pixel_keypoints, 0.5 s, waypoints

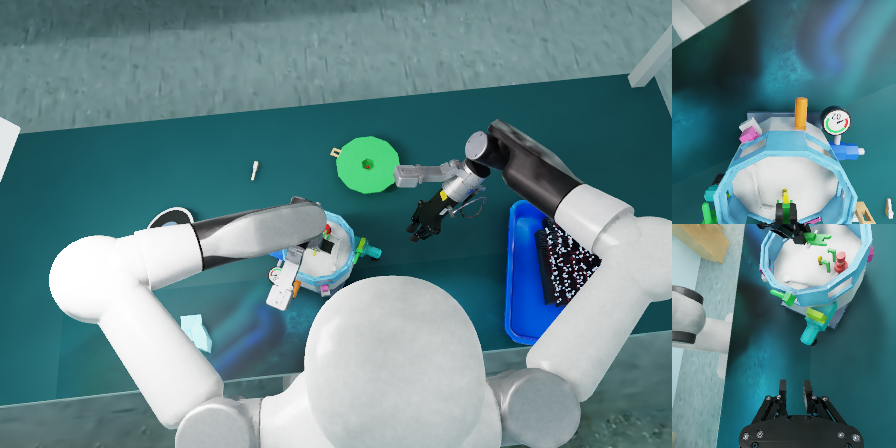R 177 18 1145, -50 62 60, -15 -74 65, 20. L -44 51 1147, 7 21 97, -93 -34 14, 7. Camera 1260, -1 -36 -93

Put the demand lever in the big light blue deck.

R611460500580524498575501502 L475520517477533515485537515
